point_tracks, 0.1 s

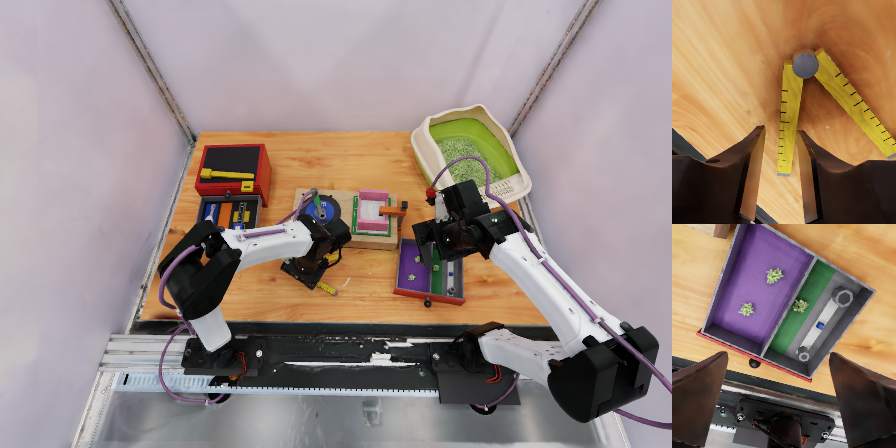R 257 74 783, -10 13 99, 96 -26 13, 86. L -64 155 870, -22 42 88, 46 -75 47, 29. Camera 854, -2 -50 -86
0: (464.2, 251.9, 0.664)
1: (420.2, 259.9, 0.776)
2: (459.5, 248.0, 0.790)
10: (320.5, 267.4, 0.764)
11: (317.0, 273.0, 0.881)
12: (308.1, 287.9, 0.858)

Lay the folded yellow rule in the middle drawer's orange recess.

0: (464.2, 251.9, 0.664)
1: (420.1, 259.9, 0.776)
2: (459.6, 248.0, 0.790)
10: (319.2, 261.0, 0.747)
11: (319.7, 267.7, 0.866)
12: (306.7, 283.3, 0.841)
